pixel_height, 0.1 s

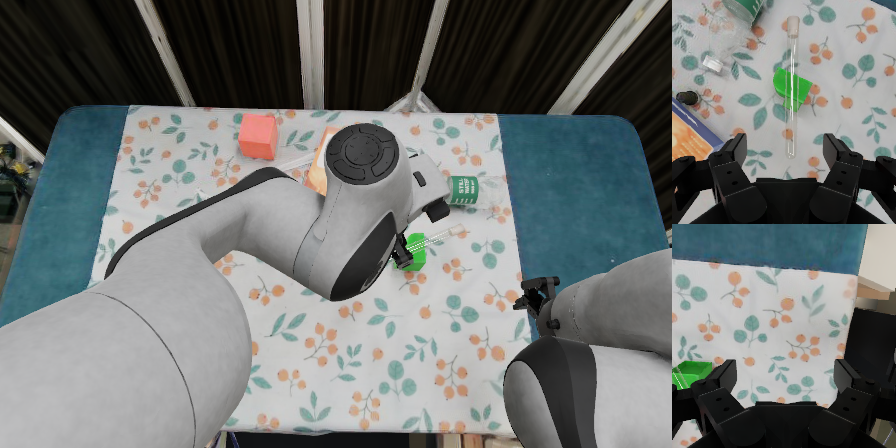R 289 625 67, 0 100 0, 7 0 -100, 85. L 101 662 238, 21 97 10, 41 0 -91, 68. Camera 858, 2 93 36, 100 -2 0

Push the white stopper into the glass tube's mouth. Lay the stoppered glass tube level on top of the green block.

R528339233500500500500 L385241201498502502500
